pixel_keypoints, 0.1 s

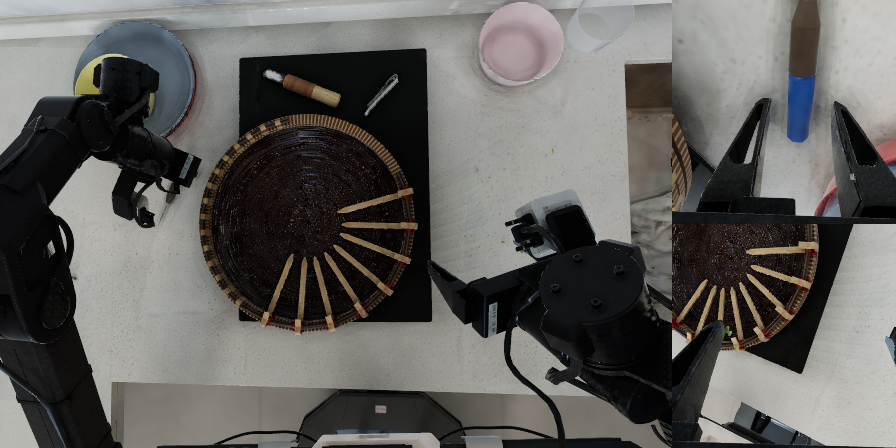R 152 34 466, -32 -39 86, 94 -26 23, 100. L -247 -90 725, 11 6 99, -91 -39 12, 35. Camera 706, -10 -5 -99

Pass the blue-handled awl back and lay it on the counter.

R736650501593574499697524502 L282389412302396431357433424
